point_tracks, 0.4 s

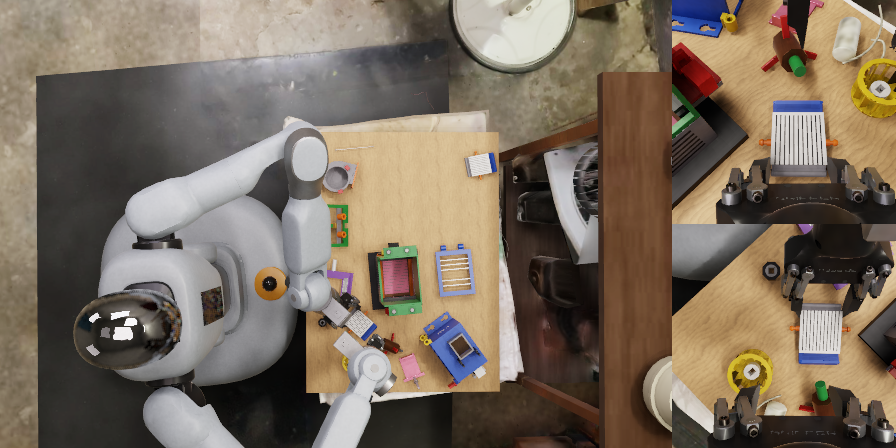R 75 327 1875, 1 4 100, 66 -75 3, 65. L 44 253 1965, 36 33 87, -65 76 -1, 54. Camera 1992, 2 -1 -100
0: (366.6, 357.0, 1.755)
1: (354.0, 362.7, 1.874)
2: (375.8, 337.8, 1.876)
10: (336.2, 307.2, 1.860)
11: (343.2, 327.5, 1.964)
12: (361.0, 306.9, 1.965)

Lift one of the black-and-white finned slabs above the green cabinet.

0: (369.5, 359.1, 1.749)
1: (351.3, 359.9, 1.868)
2: (375.5, 334.6, 1.869)
10: (335.6, 306.6, 1.827)
11: (347.9, 322.4, 1.931)
12: (356.0, 313.2, 1.931)
